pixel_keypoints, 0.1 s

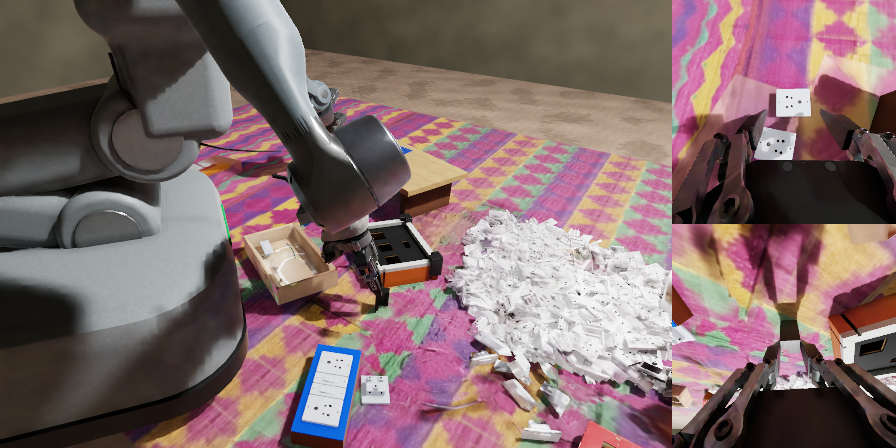R 92 141 953, 36 82 44, 12 -51 85, 28. L 21 -257 1610, 29 44 85, 86 26 -43, 73. Camera 663, 0 -86 -51

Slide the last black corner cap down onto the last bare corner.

R523532501543603514542595488 L496363500518397499494390501
